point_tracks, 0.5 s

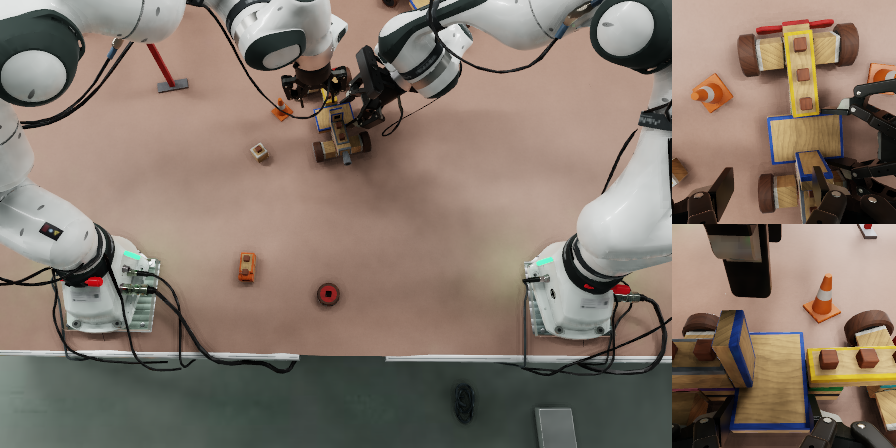R 28 -276 1238, -68 37 63, -22 -93 30, 64. L -43 -286 1142, 4 31 95, 99 -16 1, 68. Camera 1123, 0 -31 -95
0: (382.4, 88.8, 1.162)
1: (350.9, 129.0, 1.225)
2: (343.3, 100.4, 1.250)
10: (313.1, 69.7, 1.028)
11: (336.2, 98.3, 1.142)
12: (298.7, 104.1, 1.141)

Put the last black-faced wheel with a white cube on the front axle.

0: (382.4, 88.8, 1.162)
1: (349.0, 122.2, 1.231)
2: (344.9, 107.1, 1.244)
10: (271.7, 146.7, 0.954)
11: (300.4, 163.5, 1.071)
12: (260.3, 167.3, 1.072)
